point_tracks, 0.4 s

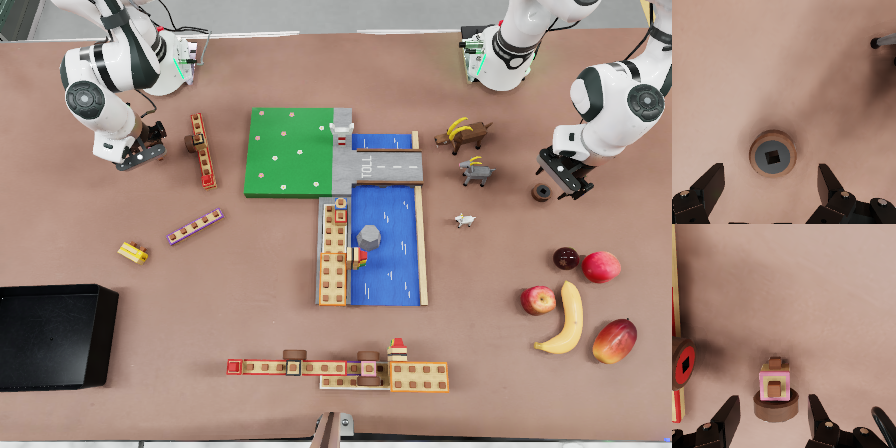R -519 -217 1113, -12 7 99, -88 46 -14, 60. L 571 -105 1069, 1 33 94, -53 -80 29, 80. Camera 1047, -2 -33 -94
0: (132.6, 133.1, 0.995)
1: (162.6, 139.7, 1.119)
2: (135.4, 152.1, 1.108)
10: (574.9, 163.0, 0.956)
11: (537.5, 170.3, 1.083)
12: (563.3, 199.0, 1.054)

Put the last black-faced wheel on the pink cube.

0: (138.0, 136.3, 1.026)
1: (166.6, 142.5, 1.150)
2: (140.2, 154.6, 1.139)
10: (568.7, 169.0, 0.986)
11: (533.2, 175.5, 1.113)
12: (558.0, 203.3, 1.085)
